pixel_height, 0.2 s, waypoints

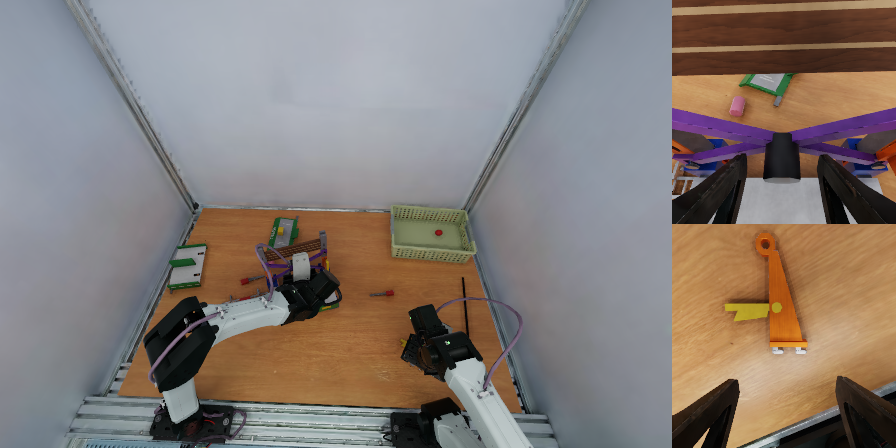R 232 805 192, 9 98 18, 87 1 -50, 65. L -116 773 435, -25 50 83, 96 4 27, 49. Camera 895, 0 77 63, 100 0 0

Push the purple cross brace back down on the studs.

R422359091499499501501 L298272125501500500499
